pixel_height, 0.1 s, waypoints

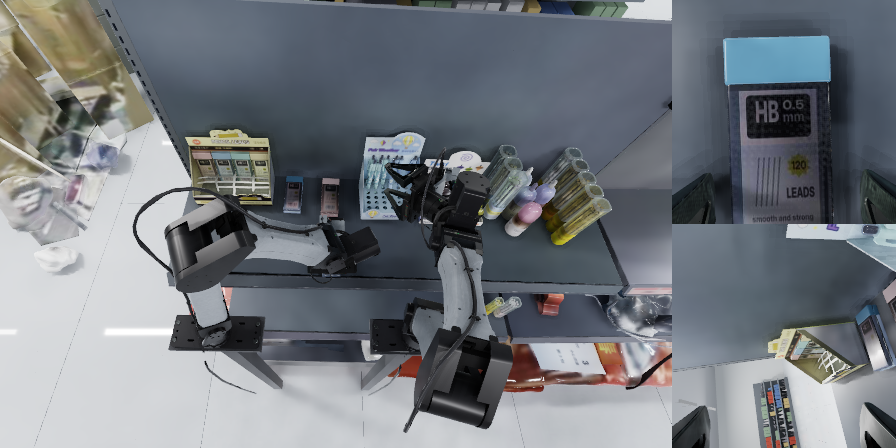R 137 614 466, -67 19 72, 10 98 -16, 74. L 10 829 372, -1 91 42, 100 -1 3, 72. Camera 844, 2 87 50, 100 -3 0

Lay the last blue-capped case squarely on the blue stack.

R391180230500500499501 L332259014500500500468
